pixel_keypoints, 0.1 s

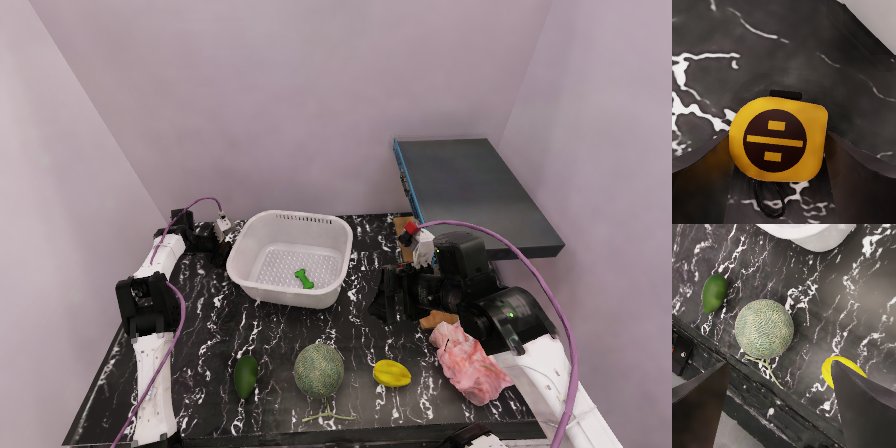R 98 153 606, -59 4 80, 80 -7 60, 76. L -364 102 1065, 63 11 77, 55 64 -54, 63. Camera 856, -3 -69 -73

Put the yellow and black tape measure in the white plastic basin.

R602634500531625497567608503 L358536482396544494391531474
